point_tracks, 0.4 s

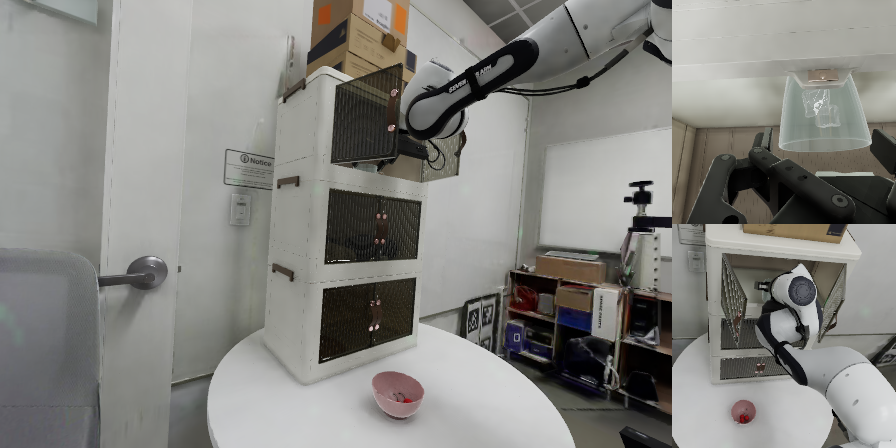R 97 -182 876, -46 56 69, -85 -7 -51, 89. Camera 442, 7 -100 -2
0: (387.2, 139.6, 0.794)
1: (378.5, 171.1, 0.904)
2: (351.8, 165.3, 0.848)

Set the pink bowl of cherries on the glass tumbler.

0: (405.5, 122.4, 0.720)
1: (394.8, 159.0, 0.831)
2: (366.4, 152.9, 0.776)
